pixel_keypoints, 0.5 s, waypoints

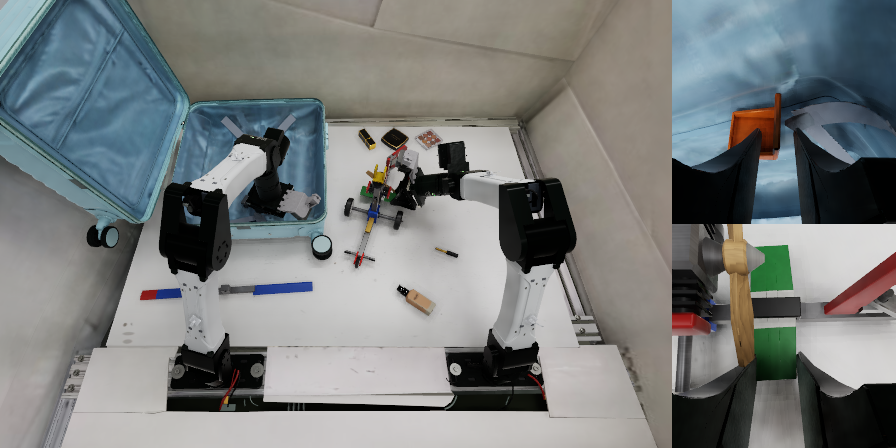R 168 -76 991, -81 2 58, 33 -81 48, 32. L -198 -48 947, -2 47 88, -36 82 -44, 28. Camera 850, -1 -51 -86

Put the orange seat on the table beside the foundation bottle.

R600455500557469503561451498 L421439512424485513431468509
